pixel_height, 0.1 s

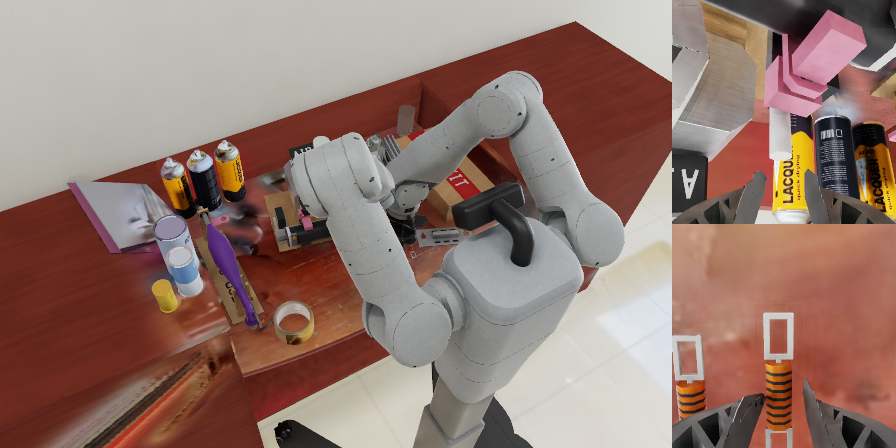R 157 1159 895, 0 100 0, -96 0 -28, 25. L -69 979 917, -52 67 54, -70 2 -71, 24. Camera 1178, 0 76 65, 100 0 0

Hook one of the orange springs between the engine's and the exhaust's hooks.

R396252014500500500496 L309198199500500500501
